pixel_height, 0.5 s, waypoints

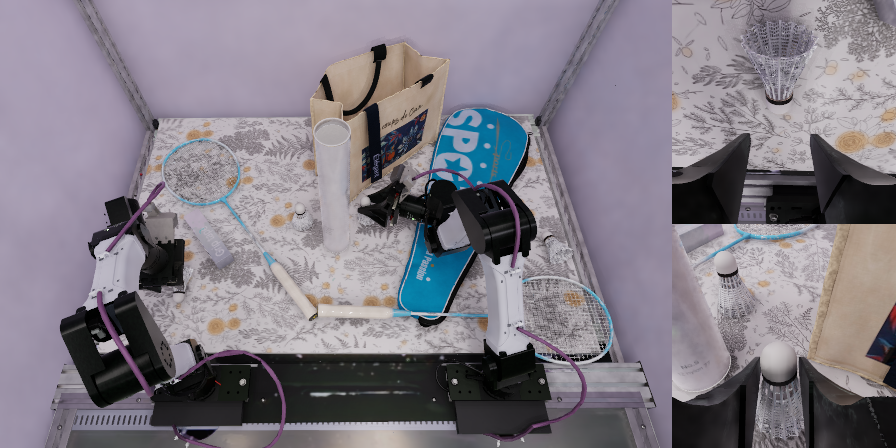R 57 892 593, -94 1 35, 35 3 94, 31. L -382 883 376, -2 97 25, 100 1 4, 47. Camera 961, -1 86 51, 100 2 0

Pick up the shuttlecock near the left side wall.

R366202072501500500525 L176292031500499500499
